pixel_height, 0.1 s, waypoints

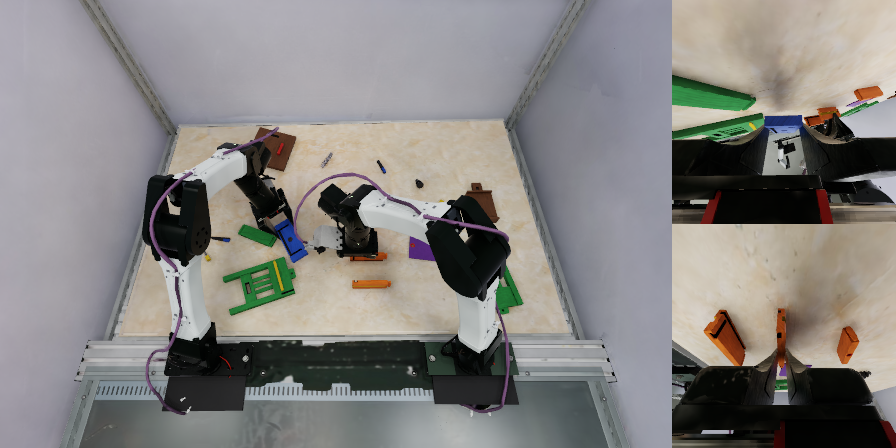R 65 826 363, 0 100 0, 0 0 100, 10. L -161 811 432, 38 91 -20, 86 -26 45, 46. Camera 862, -2 88 48, 100 3 0

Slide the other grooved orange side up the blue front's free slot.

R370250062500499501490 L285230051500500500488
